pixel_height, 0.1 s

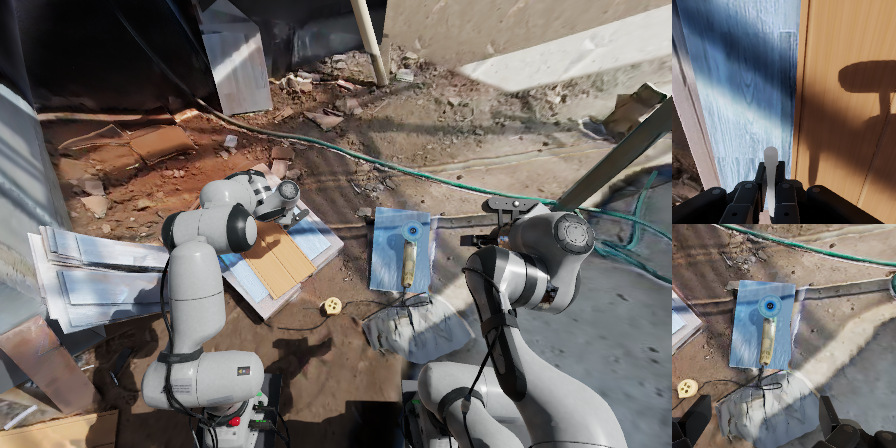R 403 780 466, 1 88 48, 100 1 -5, 89. L -206 1222 873, -20 91 37, -75 11 -66, 11. Camera 1418, 2 83 56, 100 -2 0

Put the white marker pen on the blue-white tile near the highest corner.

R482244638500500500501 L280209165502502500489
